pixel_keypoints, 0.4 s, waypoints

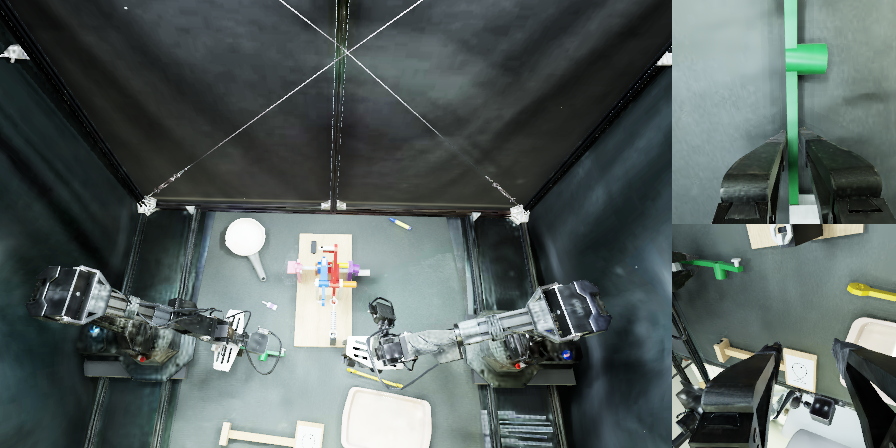R 37 330 1047, -49 36 80, 86 34 37, 37. L -257 338 1197, 21 46 86, -16 89 -44, 8. Camera 1249, 2 -43 -90

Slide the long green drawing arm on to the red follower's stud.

R544696500504700499526709502 L386662463404684467405673465
